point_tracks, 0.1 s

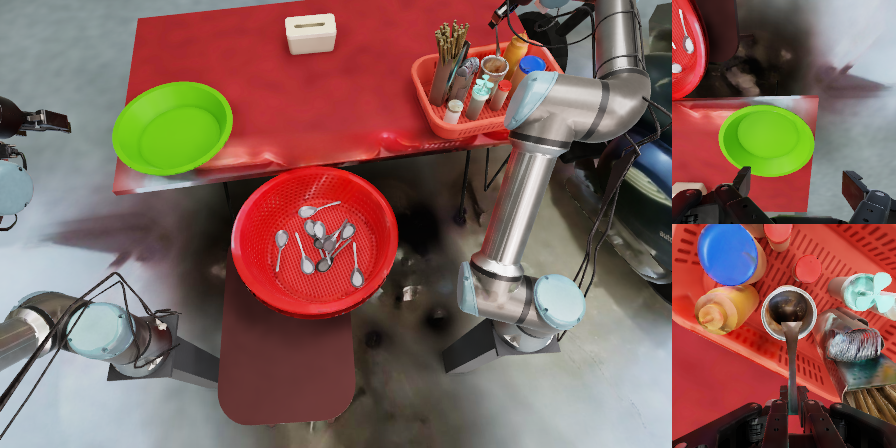R 487 -618 1219, -23 20 95, -73 62 -30, 13. L -603 -197 829, -2 -6 100, -100 8 -1, 88. Camera 1072, -2 -45 -89
0: (520.8, -6.9, 1.105)
1: (497.9, 20.1, 1.224)
2: (491.4, 25.1, 1.214)
10: (-0.3, 117.8, 0.710)
11: (21.3, 131.6, 0.829)
12: (73.2, 127.7, 0.830)

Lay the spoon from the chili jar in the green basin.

0: (523.0, -5.1, 1.099)
1: (498.4, 22.8, 1.216)
2: (494.4, 25.9, 1.210)
